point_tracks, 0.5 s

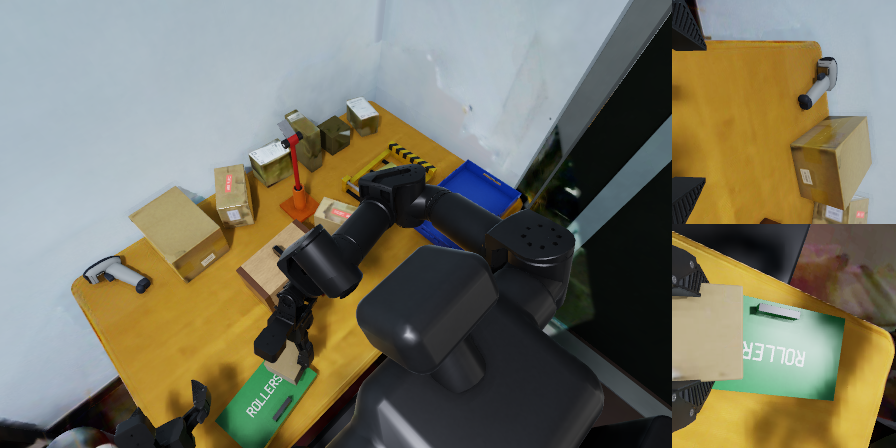R -116 317 868, -14 78 60, -90 -36 25, 65. L -359 361 795, -39 -26 88, 88 -39 27, 108. Camera 1002, 0 -56 -83
0: (289.8, 328.0, 0.796)
1: (302.2, 367.9, 0.857)
2: (270.9, 351.6, 0.879)
10: (167.7, 435.5, 0.689)
11: (197.8, 377.6, 0.812)
12: (137.8, 408.0, 0.778)

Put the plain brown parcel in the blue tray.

0: (316.5, 302.3, 0.824)
1: (318.1, 338.9, 0.891)
2: (302.4, 330.2, 0.903)
